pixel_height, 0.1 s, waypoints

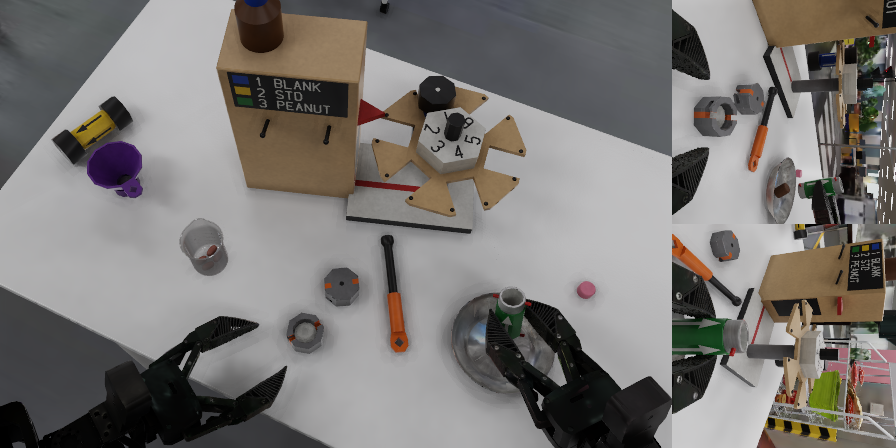R 204 727 236, -40 26 88, 91 -1 41, 32. L -82 788 209, 79 28 54, 57 0 -82, 64. Camera 826, 0 90 44, 100 0 0

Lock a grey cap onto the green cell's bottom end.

R507311100500499500488 L293339018499500501499
